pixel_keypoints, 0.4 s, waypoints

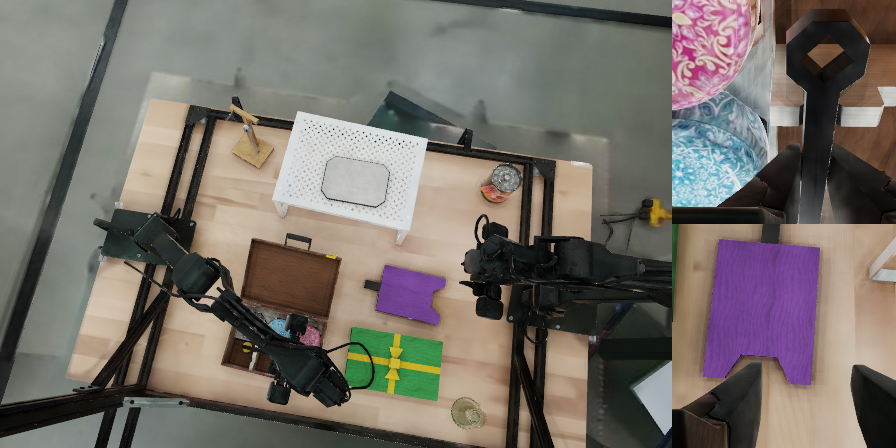R 268 102 937, -46 17 87, 17 -95 27, 34. L -131 304 1055, -33 19 93, -23 93 -28, 9. Camera 1147, 0 -27 -96

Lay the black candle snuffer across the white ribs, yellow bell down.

R675567500628593499630555499 L457703505442710503447681506
